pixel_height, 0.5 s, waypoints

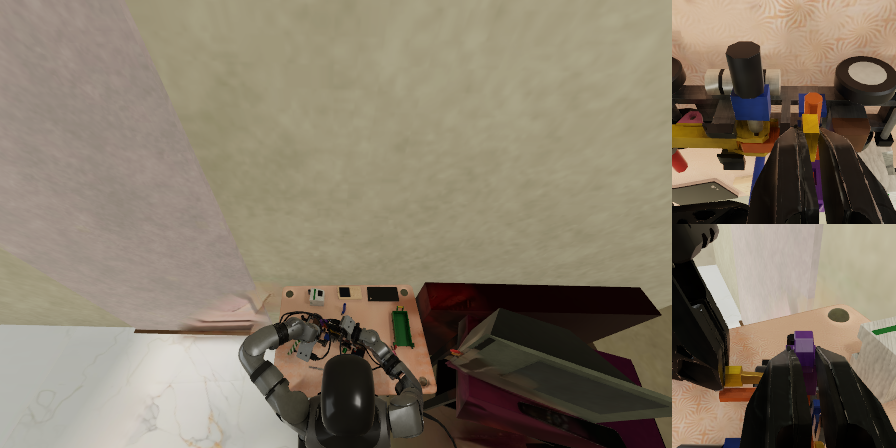R -7 1026 362, -91 13 39, 39 -3 92, 8. L -47 1050 325, 15 95 26, -91 3 41, 6. Camera 1145, 2 77 64, 100 -2 0

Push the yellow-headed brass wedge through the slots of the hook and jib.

R328322119500500500492 L319331097502499500494
